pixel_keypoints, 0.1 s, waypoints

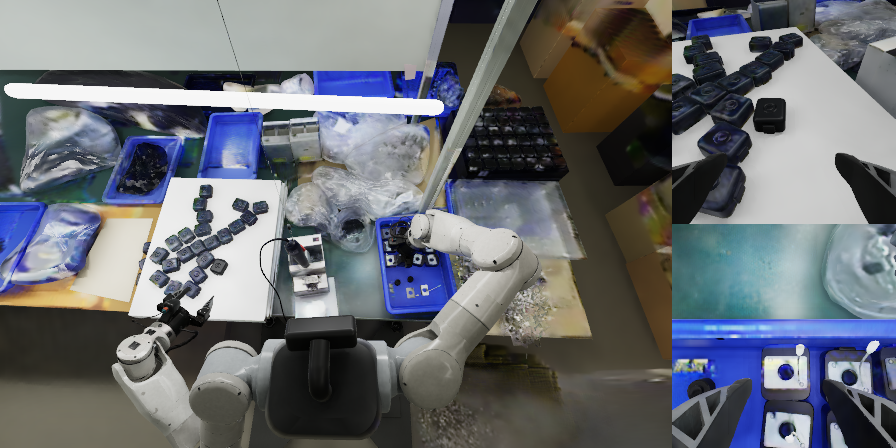R 221 120 1192, -30 44 85, -5 -89 45, 53. L -436 228 1025, 28 -45 85, 94 30 -15, 82. Camera 1197, -1 -45 -89

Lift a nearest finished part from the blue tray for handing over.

R575528501560563499558532503
